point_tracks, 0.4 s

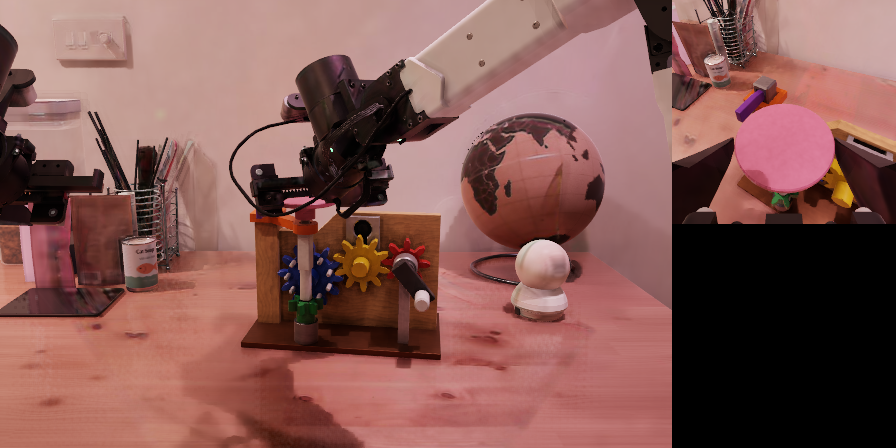R -37 -24 761, -31 30 90, 93 -10 36, 86. L -288 -5 598, 1 36 93, -100 -1 1, 30. Camera 350, 0 -97 -23
0: (337.0, 167.5, 0.653)
1: (265.5, 208.2, 0.742)
2: (346.1, 200.9, 0.780)
10: (-26.0, 162.8, 0.486)
11: (17.7, 218.6, 0.598)
12: (68.1, 219.0, 0.597)

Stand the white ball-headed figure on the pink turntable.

0: (347.9, 152.1, 0.617)
1: (271.2, 196.3, 0.706)
2: (356.5, 188.8, 0.744)
10: (-25.9, 162.7, 0.486)
11: (17.8, 218.7, 0.598)
12: (68.1, 219.1, 0.597)
